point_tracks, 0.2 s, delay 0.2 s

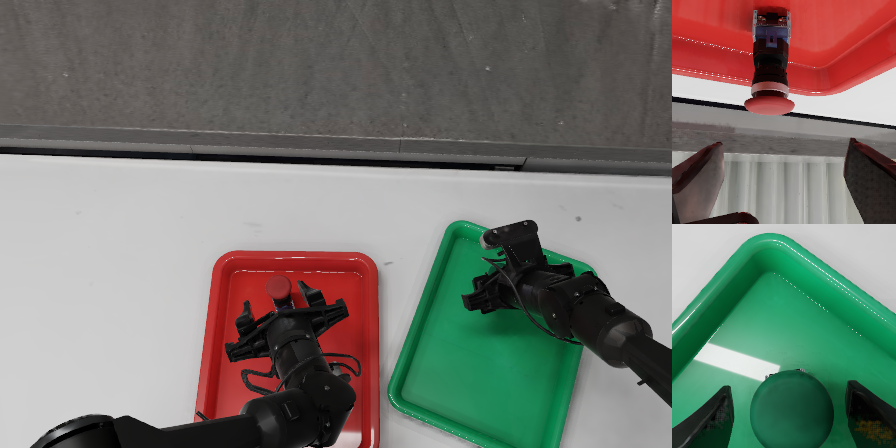R 242 82 898, -13 -4 99, 96 -27 11, 62. L -79 108 826, -27 -41 87, -93 34 -13, 72. Camera 898, -2 -46 -89
0: (535.3, 290.7, 0.779)
1: (473.0, 286.8, 0.893)
2: (524.0, 271.3, 0.903)
10: (296.3, 355.2, 0.721)
11: (246.0, 314.6, 0.820)
12: (309.7, 290.7, 0.832)

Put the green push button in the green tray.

0: (537.5, 289.1, 0.770)
1: (473.3, 284.4, 0.884)
2: (525.9, 268.5, 0.894)
10: (296.1, 355.2, 0.721)
11: (245.8, 314.7, 0.820)
12: (309.5, 290.7, 0.832)
